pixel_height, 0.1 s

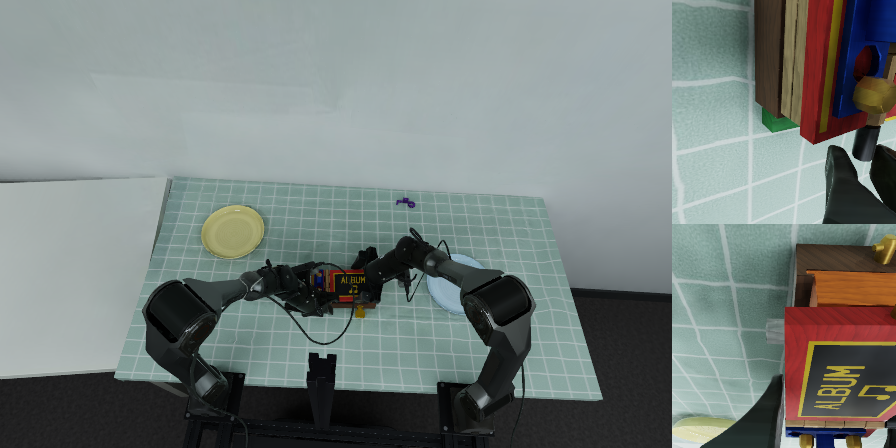R 83 958 411, -50 87 1, 3 3 -100, 86. L -1 966 339, 49 87 0, 87 -49 1, 21. Camera 1025, 2 85 53, 100 -3 0

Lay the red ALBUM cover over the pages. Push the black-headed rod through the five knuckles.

R358285065498499500488 L325313059499503500500
